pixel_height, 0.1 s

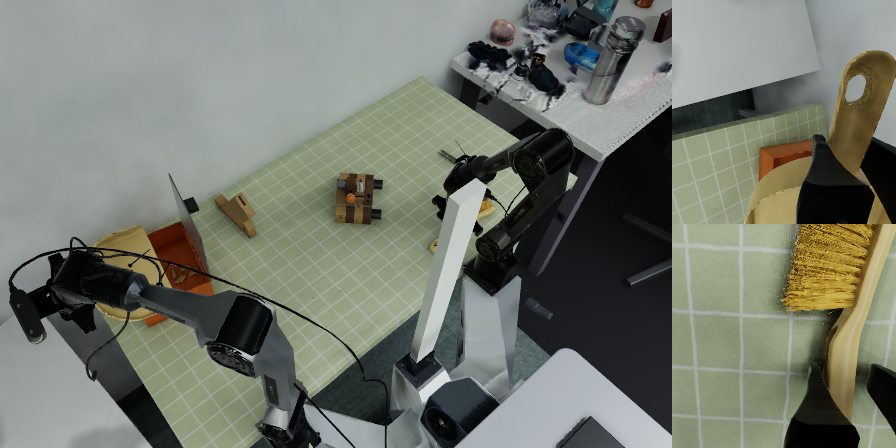R 308 1131 848, 13 98 12, 68 0 -74, 40. L -483 874 496, -48 83 30, -44 -52 73, 28. Camera 1147, 0 79 61, 100 0 0

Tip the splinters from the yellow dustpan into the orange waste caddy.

R456229016500500500501 L082304263490522505489
